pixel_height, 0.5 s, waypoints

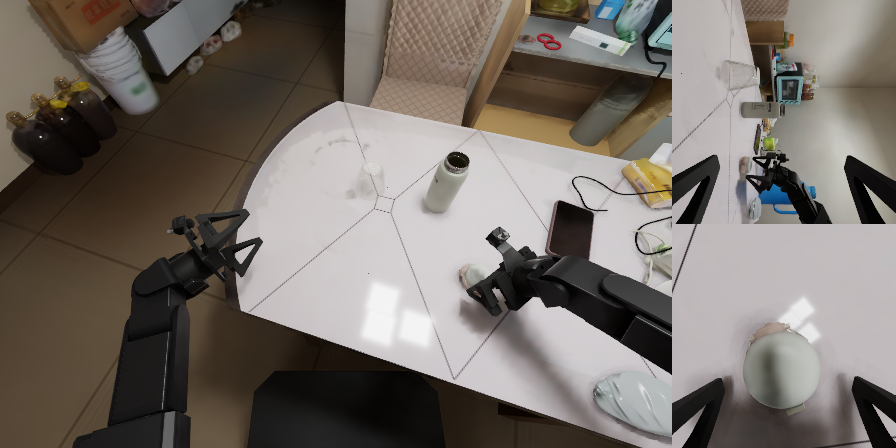R 314 595 215, -23 91 34, 83 0 56, 98. L -159 473 265, 76 0 65, 0 -100 0, 99. Base. Camera 633, 0 86 51, 100 1 0

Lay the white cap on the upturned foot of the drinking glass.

R482280020500500500502 L250230160500500500501 B500500500
